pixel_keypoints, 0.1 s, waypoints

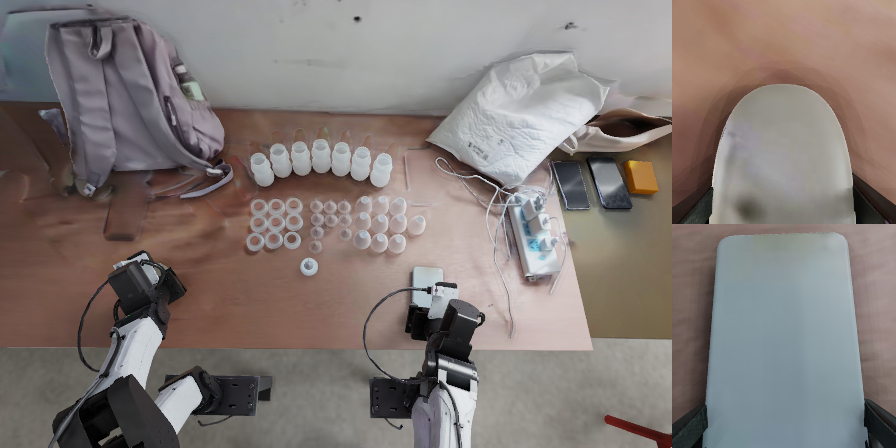R 219 200 855, 4 -26 96, 99 10 -1, 73. L -423 144 877, -32 -16 94, 84 -51 20, 58. Camera 887, 1 -36 -93

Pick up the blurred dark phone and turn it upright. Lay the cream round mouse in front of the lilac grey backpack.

R604661452581611456604614455 L312600476325565471311578479
